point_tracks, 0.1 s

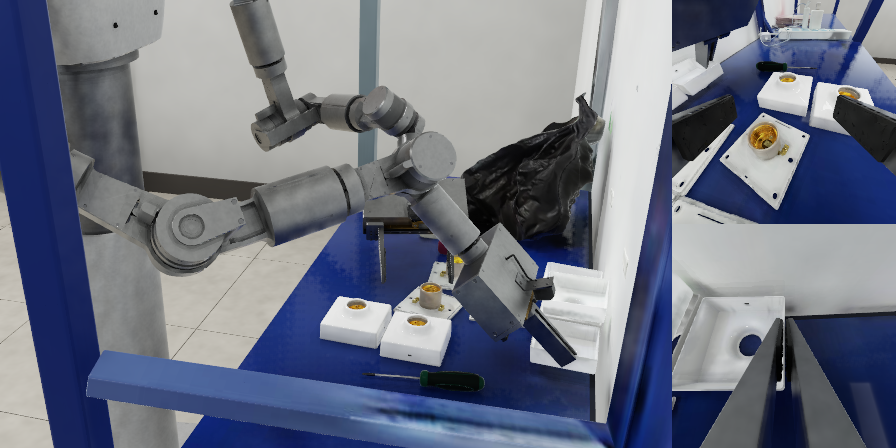R 297 169 996, 66 74 7, -34 38 -86, 1. L 123 73 1148, -3 78 -63, -100 0 4, 94. Camera 604, 0 -91 -41
0: (503.4, 285.6, 0.988)
1: (563.7, 349.0, 1.005)
2: (562.3, 357.7, 0.986)
10: (414.2, 211.5, 1.223)
11: (379.6, 272.3, 1.150)
12: (455.0, 272.7, 1.146)

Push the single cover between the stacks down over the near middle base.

0: (503.3, 285.6, 0.987)
1: (563.7, 349.3, 1.004)
2: (562.4, 357.4, 0.987)
10: (414.2, 211.6, 1.223)
11: (379.6, 272.4, 1.150)
12: (455.2, 272.7, 1.146)
